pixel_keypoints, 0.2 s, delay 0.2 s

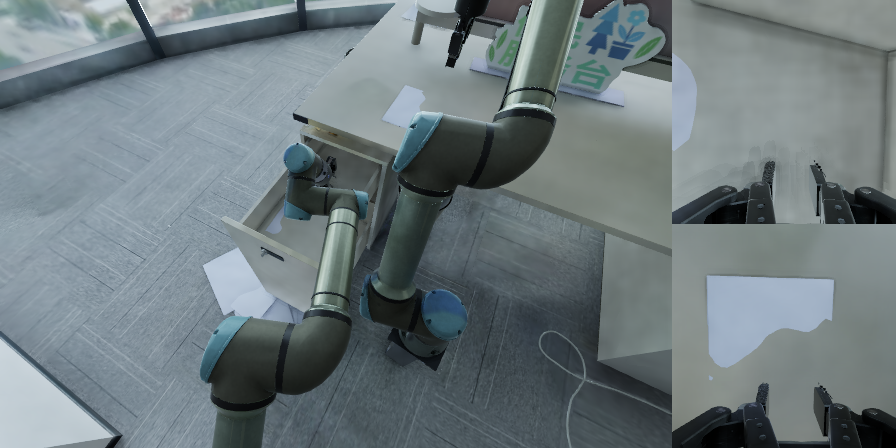R 326 -460 805, 1 52 85, 47 -75 45, 40. L -17 -155 1035, 26 3 96, 40 -91 -8, 30. Camera 1365, 0 -52 -85

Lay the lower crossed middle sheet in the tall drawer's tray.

R633179500613261500620245500 L478423482491422485486446484
